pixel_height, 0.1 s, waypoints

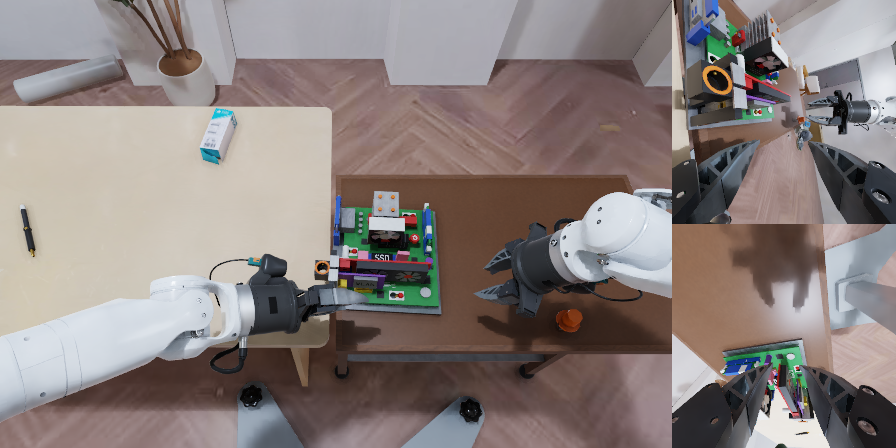R 249 677 298, -37 91 19, -31 7 -95, 39. L 16 679 259, 90 37 22, 41 -90 -16, 66. Camera 814, 0 86 51, 100 0 0

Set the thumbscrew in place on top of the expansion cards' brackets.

R503285137503507504501 L346303136500500500501
